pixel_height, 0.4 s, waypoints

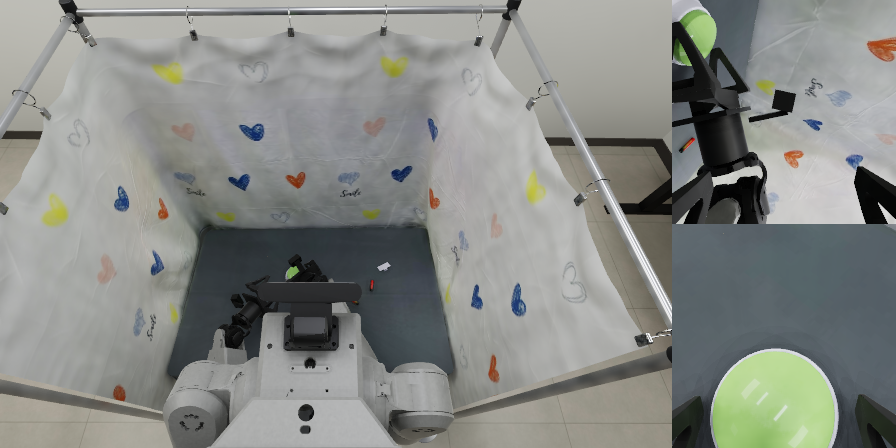R -129 1348 586, -49 68 55, 74 -1 67, 89. L -196 1194 467, 51 22 83, -30 -86 41, 89. Camera 1385, 1 86 52, 100 -2 0

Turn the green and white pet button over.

R296273042500500500501 L272288191500500500501
